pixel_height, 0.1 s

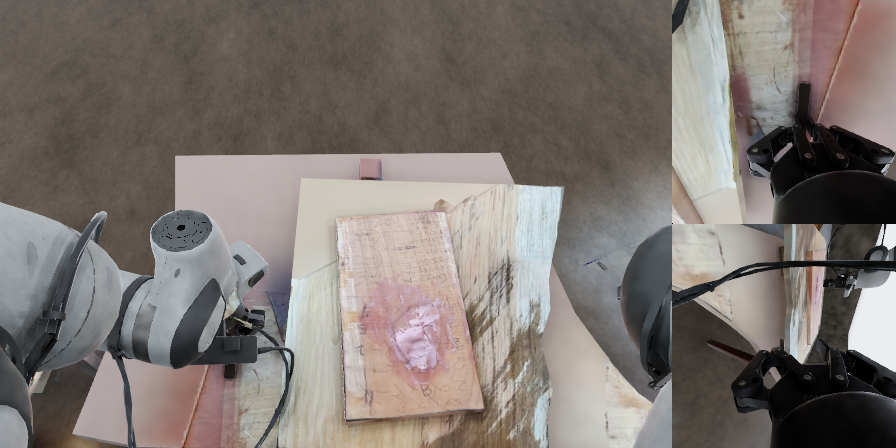R 445 718 337, -83 50 24, -48 -86 14, 60. L -179 836 326, 0 100 0, -100 0 -3, 18. Camera 853, 0 83 56, 100 0 0

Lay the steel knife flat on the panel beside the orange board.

R626303134 L234334057500500500482
